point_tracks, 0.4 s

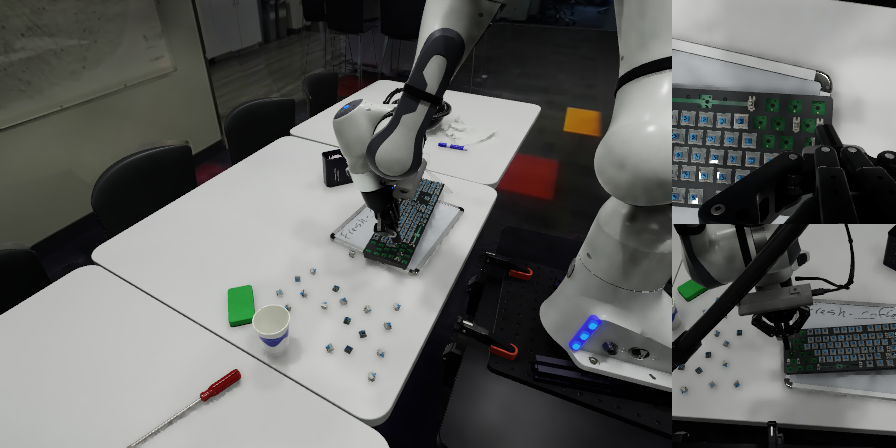R 148 34 928, 38 77 51, -38 63 -68, 2. Camera 689, -2 -80 -60
0: (380.8, 198.4, 0.866)
1: (397.5, 235.0, 0.935)
2: (395.1, 241.0, 0.920)

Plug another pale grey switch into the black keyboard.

0: (375.5, 196.5, 0.914)
1: (399.5, 230.7, 0.969)
2: (397.2, 235.9, 0.956)
